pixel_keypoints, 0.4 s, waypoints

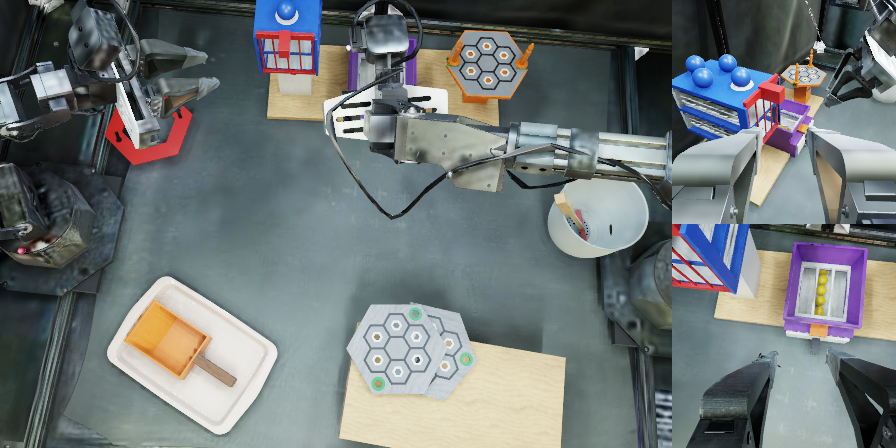R 49 -162 825, -13 -36 92, 99 -11 10, 36. L -160 -186 731, 87 -30 39, 42 87 -26, 29. Camera 916, 1 -30 -96

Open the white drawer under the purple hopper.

R552401604528375597562377591 L268303500377298499361245501
